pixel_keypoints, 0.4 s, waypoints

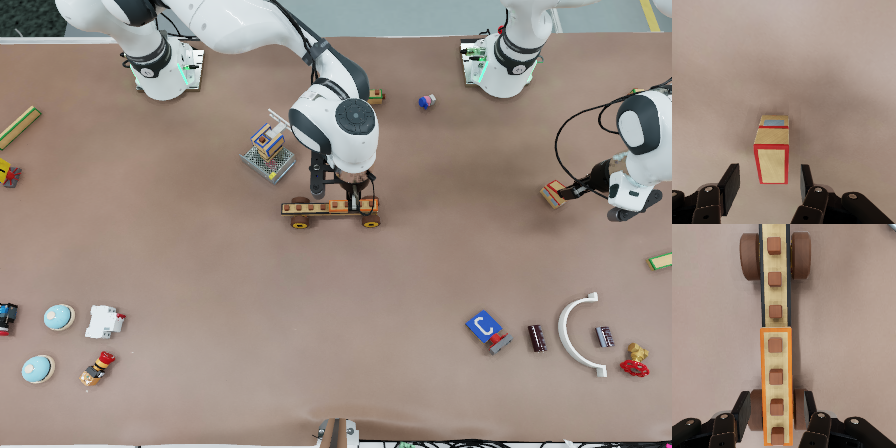R 43 -65 1013, 3 34 94, -1 -94 34, 48. L 609 -93 1041, -11 12 99, -87 47 -16, 54. Camera 1038, -2 -35 -94

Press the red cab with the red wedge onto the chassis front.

R518430501517479502517446500 L758437532715460529734443527
